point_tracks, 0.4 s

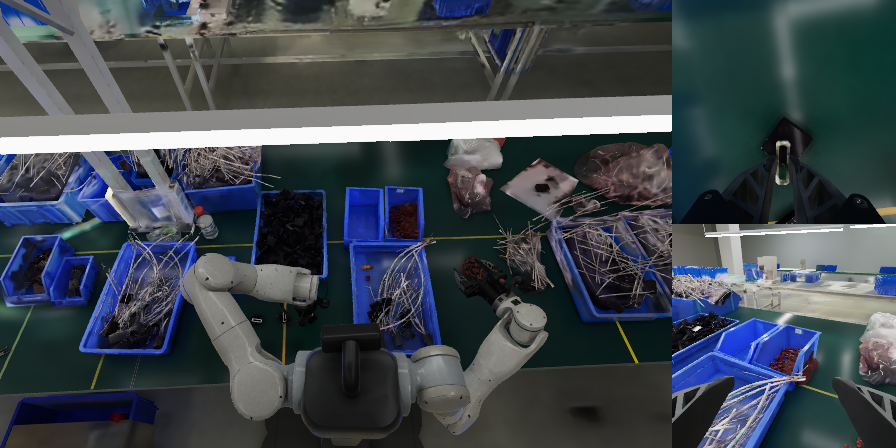R 421 140 1163, -41 -56 72, 90 -36 23, 82. L -106 327 1325, 1 56 83, -13 82 -55, 9. Camera 1321, -1 -56 -83
0: (493.1, 293.5, 1.077)
1: (453.2, 273.7, 1.152)
2: (479.2, 261.3, 1.175)
10: (304.5, 300.5, 1.225)
11: (306.6, 316.8, 1.317)
12: (308.0, 309.1, 1.333)

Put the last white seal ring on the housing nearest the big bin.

10: (307.0, 302.7, 1.232)
11: (309.1, 317.5, 1.327)
12: (310.0, 312.3, 1.338)
